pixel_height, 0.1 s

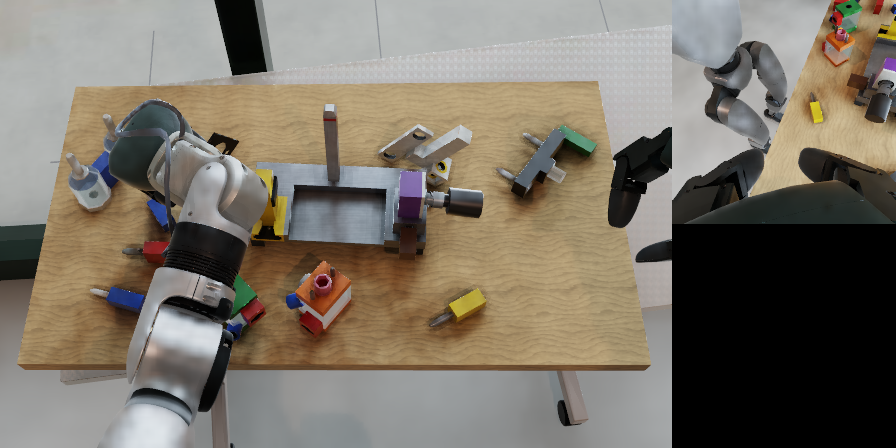R 224 554 274, -60 73 -33, -35 13 93, 27, tips -26 60 124, -24 94 121, -53 37 50. L -154 665 427, 43 83 35, -67 3 74, 2, tips 14 77 114, 18 87 113, 49 35 46. Camera 803, -3 89 46, 100 3 0

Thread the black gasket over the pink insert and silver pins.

R632235249500500500506t500501500i500499500 L210156140501501500498t500500500i500500500
